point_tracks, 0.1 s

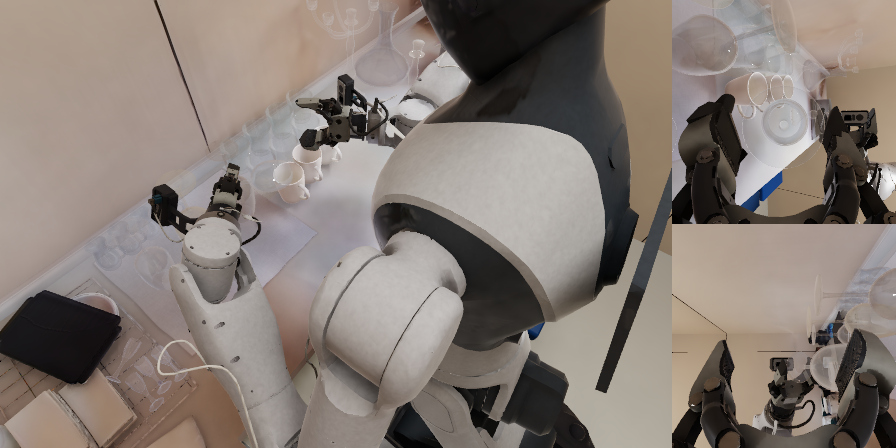R -79 -223 835, -99 -9 6, 0 61 79, 92. L -209 -77 759, -10 -56 82, 28 -81 -52, 68. Camera 815, 0 -61 -79
0: (354.5, 125.3, 0.827)
1: (297.4, 99.0, 0.791)
2: (301.2, 141.5, 0.880)
10: (221.6, 218.3, 0.661)
11: (233.3, 165.0, 0.736)
12: (227.1, 203.4, 0.782)

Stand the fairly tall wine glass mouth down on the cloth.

0: (359.6, 122.0, 0.832)
1: (303.1, 95.4, 0.796)
2: (306.3, 138.0, 0.884)
10: (228.7, 208.5, 0.674)
11: (246.2, 172.5, 0.772)
12: (233.3, 198.7, 0.794)
